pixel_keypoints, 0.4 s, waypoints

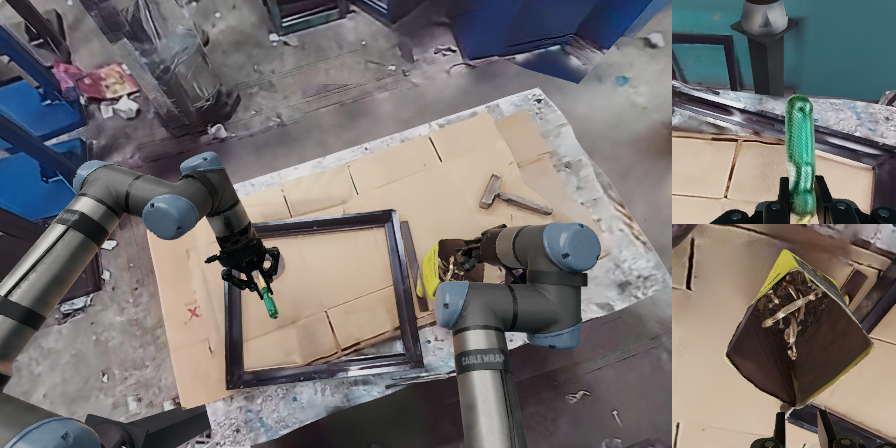R 294 55 887, -21 7 98, -78 59 -21, 26. L -159 150 873, 32 85 42, -90 41 -15, 20. Camera 1098, 0 -32 -95

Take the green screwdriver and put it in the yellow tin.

R661535500634528499622543501 L405522492420595488429590484
